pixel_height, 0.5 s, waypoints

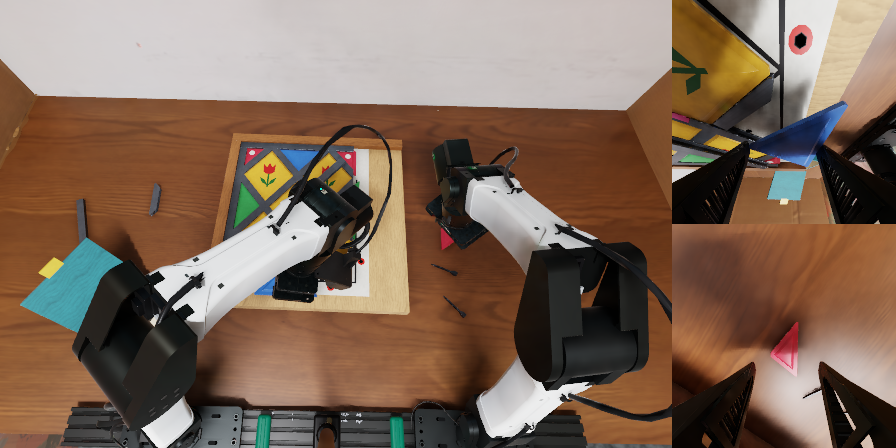R 262 689 329, 28 94 19, 56 0 -83, 64. L -77 637 201, -34 94 2, -3 1 -100, 67. Camera 751, 1 90 43, 100 -2 0

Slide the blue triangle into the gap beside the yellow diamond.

R455225062500499501501 L288279101499500500489
